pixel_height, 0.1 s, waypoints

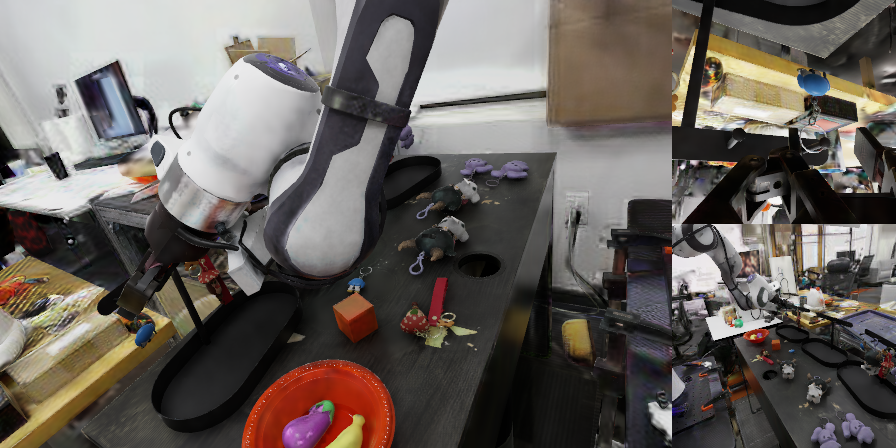R -318 260 402, -76 65 5, -7 0 -100, 45. Camera 449, -11 46 88, 97 22 0

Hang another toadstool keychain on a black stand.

R169285203500501500499
